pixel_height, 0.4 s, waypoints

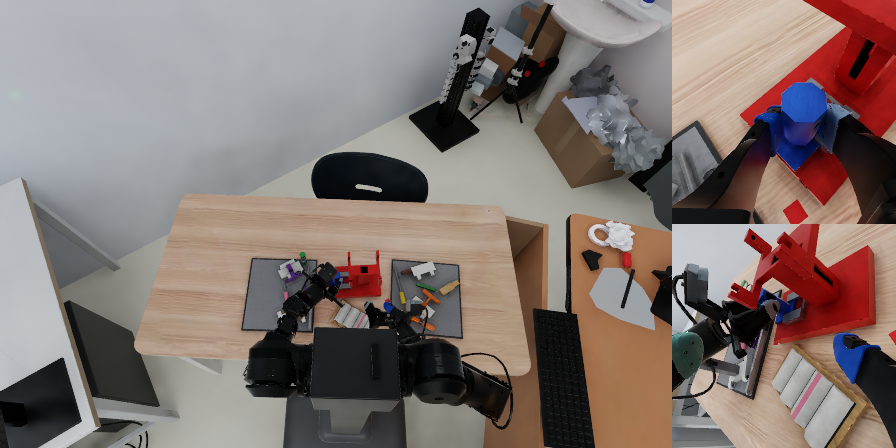R 105 1127 336, -56 25 79, 62 76 20, 94. L -21 1188 444, 58 50 64, 74 1 -67, 24. Camera 1246, -2 88 47, 100 2 0

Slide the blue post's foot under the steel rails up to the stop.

R379305119500500500501 L341278058499500500476
